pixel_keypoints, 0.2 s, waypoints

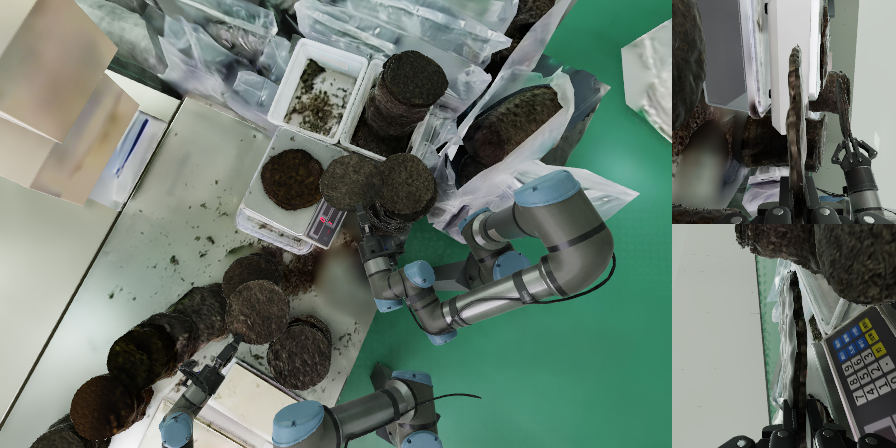R 74 -47 1187, -24 -90 37, 10 36 93, 9. L -306 362 1201, 55 -77 32, 9 -33 -94, 9. Camera 1415, 0 -17 -99

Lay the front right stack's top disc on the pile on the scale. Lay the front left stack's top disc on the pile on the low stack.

R523522492510469500512473493 L377691536398640545398642536
